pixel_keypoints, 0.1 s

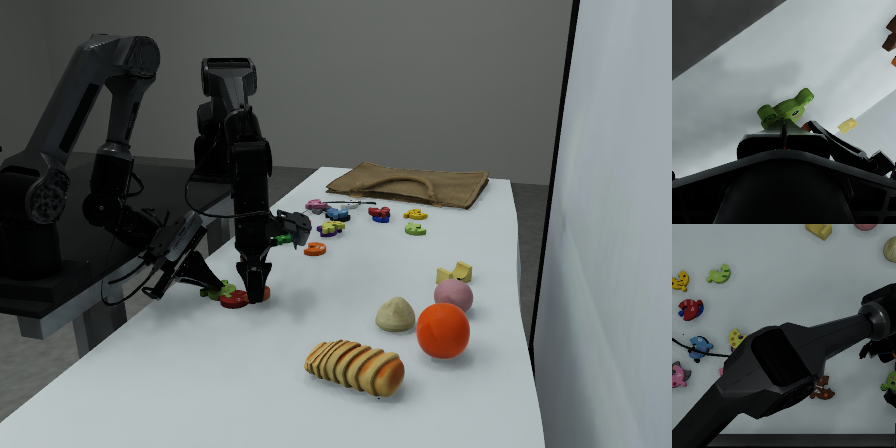R -208 103 993, 79 57 22, 42 -76 49, 0. L -134 104 977, 0 94 33, -14 -33 93, 59. Camera 459, 0 -94 -34

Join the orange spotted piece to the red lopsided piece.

R320532500375600500381586500 L417495498421587480421602520
